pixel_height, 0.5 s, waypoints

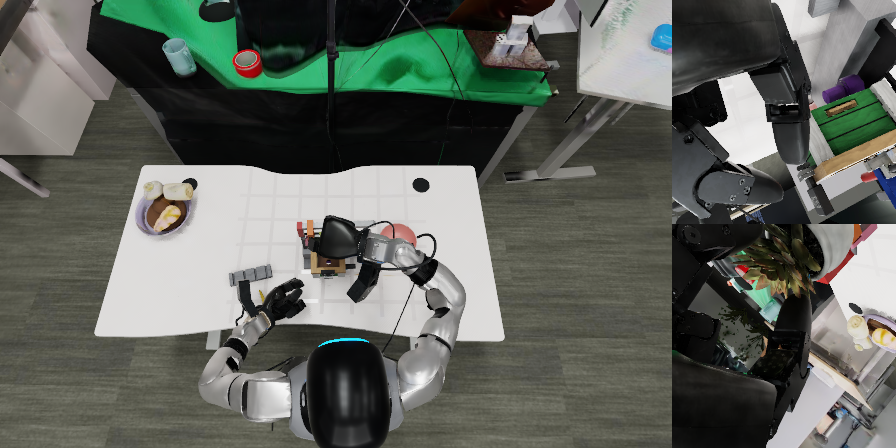R -25 786 323, -13 85 51, -99 -10 -9, 42, tips -9 62 129, -2 115 127, -44 50 62. L -112 937 248, 78 -59 21, -16 -50 -85, 16, tips -14 -76 124, -12 -101 124, -52 -47 58. Camera 1077, -2 91 42, 100 2 0

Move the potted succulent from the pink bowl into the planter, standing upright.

R328245252481505488482t500499500i500501500 L300288140500500500505i500501500
